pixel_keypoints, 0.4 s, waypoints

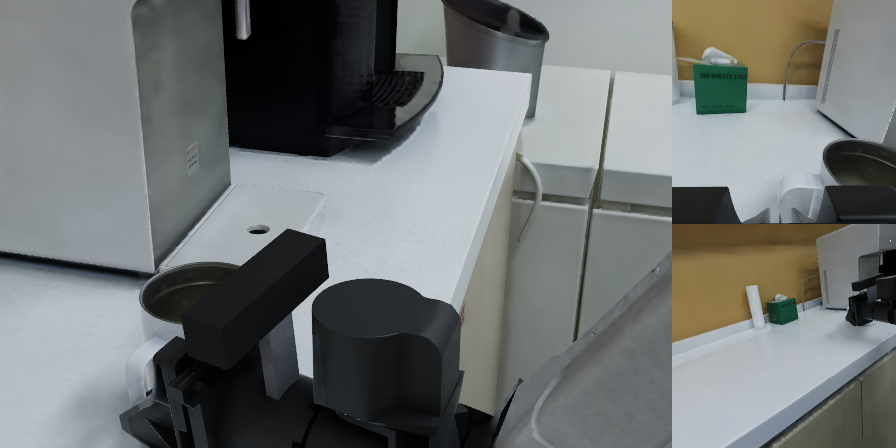R -120 123 649, -83 -23 50, 55 -47 70, 18. Camera 435, 0 -90 -44

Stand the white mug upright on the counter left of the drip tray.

R531866444341800445386738452
